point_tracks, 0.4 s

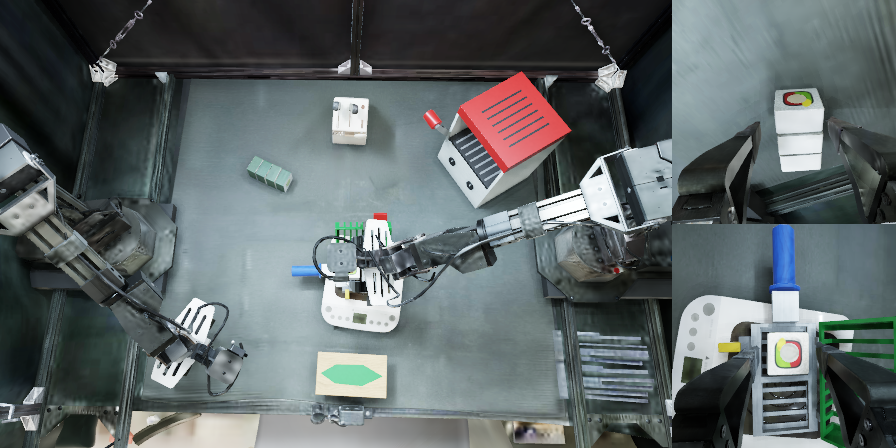R 28 86 937, -52 18 84, -2 -98 20, 46. L -271 226 933, -2 28 96, -42 87 -26, 55. Camera 990, 0 -30 -95
0: (388.3, 261.3, 0.837)
1: (351.0, 285.6, 0.931)
2: (350.1, 251.6, 0.944)
10: (176.7, 338.2, 0.818)
11: (185.5, 359.9, 0.923)
12: (205.0, 323.4, 0.943)

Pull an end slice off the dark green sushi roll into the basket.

0: (396.3, 252.5, 0.787)
1: (355.7, 279.3, 0.880)
2: (354.8, 244.0, 0.894)
10: (185.4, 314.5, 0.784)
11: (193.3, 337.9, 0.891)
12: (213.0, 299.9, 0.909)
